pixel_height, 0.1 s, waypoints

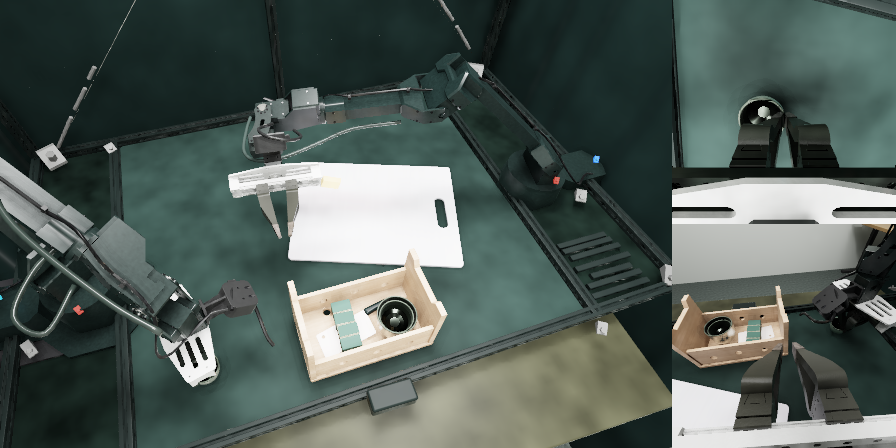R -82 551 396, 19 32 -93, -98 0 -20, 13. L -220 673 231, 0 100 0, -51 0 86, 3. Camera 705, 0 81 59, 100 -1 0

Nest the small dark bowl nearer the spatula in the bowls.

R283228154500501499499 L192344080500500499497
